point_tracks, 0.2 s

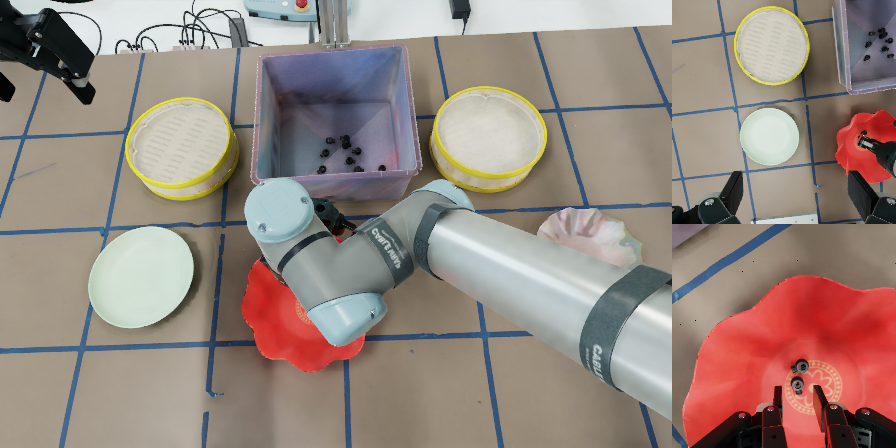R -55 110 761, 5 41 91, 88 41 -23, 32. L -314 -139 476, 5 41 91, 99 7 -8, 89. Camera 791, -5 -41 -91
0: (296.0, 264.3, 0.652)
1: (292.2, 280.1, 0.767)
2: (317.6, 293.0, 0.756)
10: (-40.6, 1.8, 0.367)
11: (98.1, 99.7, 0.472)
12: (4.8, 95.5, 0.481)

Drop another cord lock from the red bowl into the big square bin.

0: (296.2, 266.8, 0.653)
1: (292.6, 282.1, 0.768)
2: (317.6, 295.2, 0.756)
10: (-40.6, 1.9, 0.367)
11: (98.2, 99.6, 0.472)
12: (4.7, 95.6, 0.481)
